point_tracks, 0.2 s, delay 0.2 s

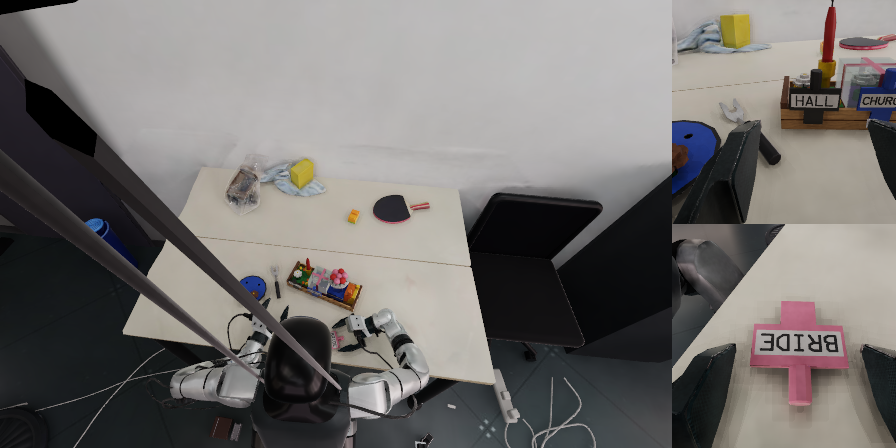R 7 367 978, -89 42 18, -25 -77 60, 69. L -189 261 987, 36 -72 59, 93 30 -21, 62. Camera 1012, 3 -62 -79
0: (372.1, 324.6, 0.957)
1: (341.8, 352.4, 0.951)
2: (334.8, 324.9, 1.004)
10: (258.7, 339.6, 0.916)
11: (289.0, 309.1, 0.978)
12: (266.6, 300.2, 0.995)

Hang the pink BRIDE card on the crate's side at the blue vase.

0: (372.5, 324.6, 0.955)
1: (341.7, 352.0, 0.949)
2: (335.0, 324.1, 1.003)
10: (258.8, 339.6, 0.916)
11: (289.0, 309.0, 0.978)
12: (266.7, 300.2, 0.995)
